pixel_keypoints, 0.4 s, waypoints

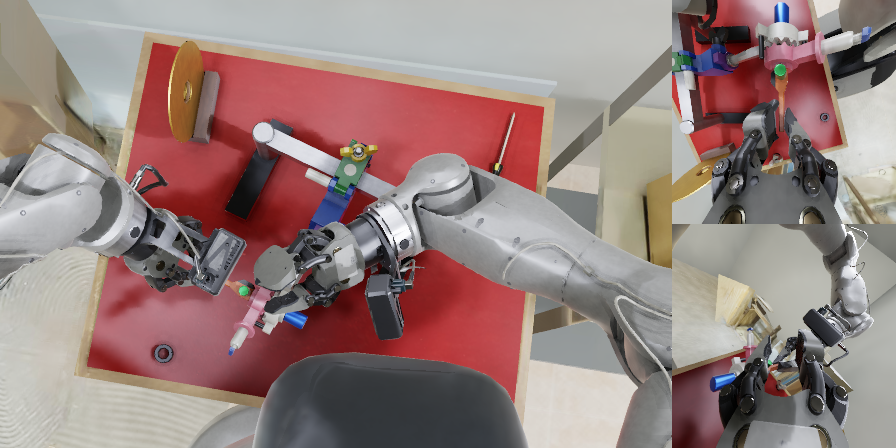R -76 79 999, -84 44 -31, -22 -80 -55, 35. L -158 60 1087, 52 38 77, -46 88 -12, 7. Camera 1255, 0 -17 -99

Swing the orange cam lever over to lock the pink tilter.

R533591494438658517429602512 L305519500368584500375562500
